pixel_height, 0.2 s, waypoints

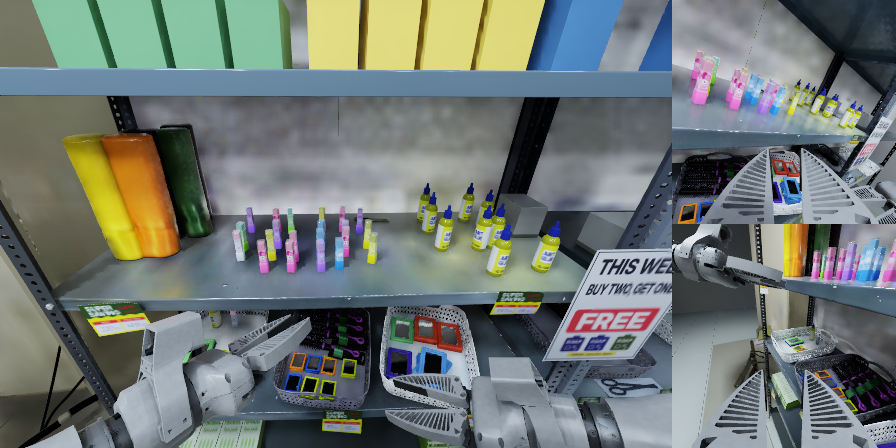R 108 470 276, -87 36 35, 37 0 93, 49. L -69 360 333, 61 18 77, 77 -38 -51, 37. Base. Camera 749, 0 45 89, 100 0 0

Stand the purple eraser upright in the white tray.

R399399279500500500501 L304306410500501497501 B500500500
